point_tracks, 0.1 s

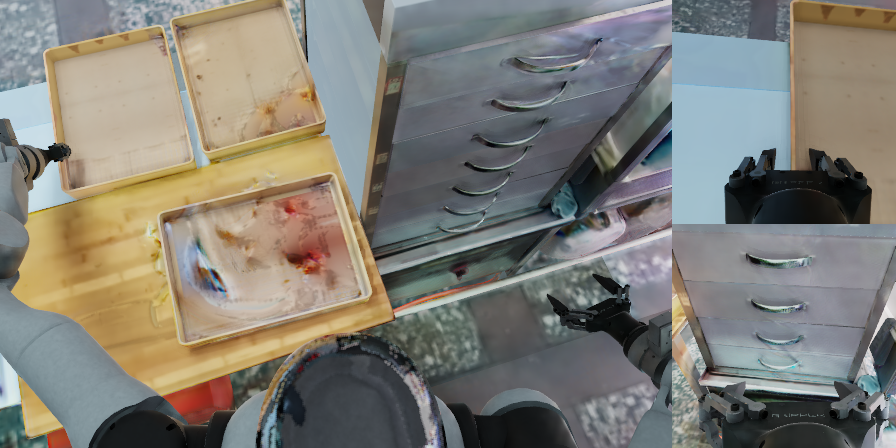R 455 117 1125, -34 -46 82, 92 -36 17, 102. L -639 -166 1337, -7 -23 97, 96 -29 0, 41. Camera 1232, 1 -37 -93
0: (615.0, 321.1, 1.027)
1: (543.0, 296.1, 1.115)
2: (595.9, 272.3, 1.136)
10: (37.8, 158.6, 1.221)
11: (72.5, 148.3, 1.337)
12: (47.2, 156.0, 1.337)

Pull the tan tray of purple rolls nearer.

10: (39.0, 159.7, 1.226)
11: (73.3, 149.6, 1.343)
12: (48.3, 156.9, 1.342)
